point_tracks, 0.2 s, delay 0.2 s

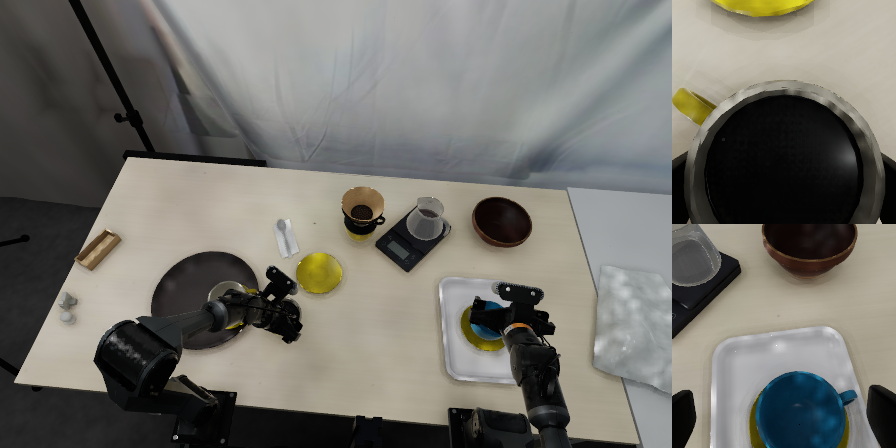R 361 179 888, 13 -22 97, 98 17 -9, 99. L -133 232 1016, 24 26 93, 78 52 -35, 92. Camera 1023, 2 -56 -83
0: (518.7, 332.7, 0.772)
1: (474.3, 301.3, 0.893)
2: (529.9, 311.4, 0.882)
10: (263.0, 314.8, 0.904)
11: (299.6, 331.1, 0.996)
12: (266.6, 304.0, 1.035)

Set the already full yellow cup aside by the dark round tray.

0: (518.7, 332.8, 0.772)
1: (474.1, 301.3, 0.894)
2: (530.1, 311.5, 0.882)
10: (263.0, 314.9, 0.904)
11: (300.9, 331.9, 0.995)
12: (265.6, 302.9, 1.037)
